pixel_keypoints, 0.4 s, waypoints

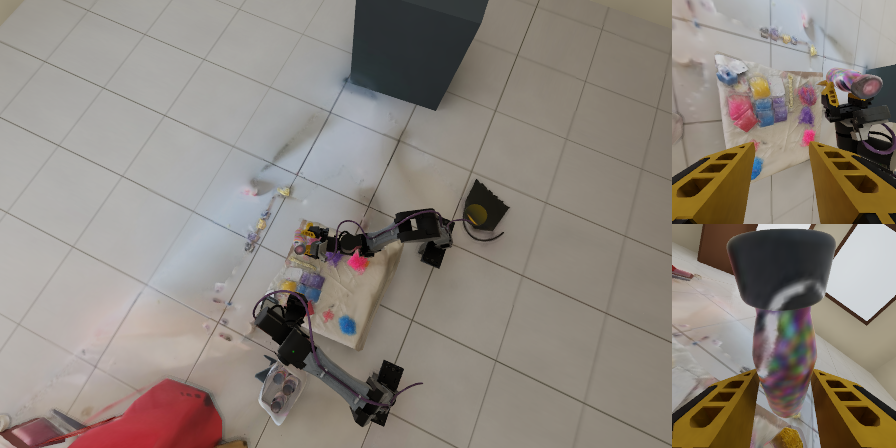R -120 58 1156, -99 -16 5, 13 -94 -31, 47. L -136 257 1014, -7 -28 96, 37 -90 -23, 49. Camera 1285, 1 -25 -97

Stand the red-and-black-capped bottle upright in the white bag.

R500553486466544479468536489 L460634487465587483459609487
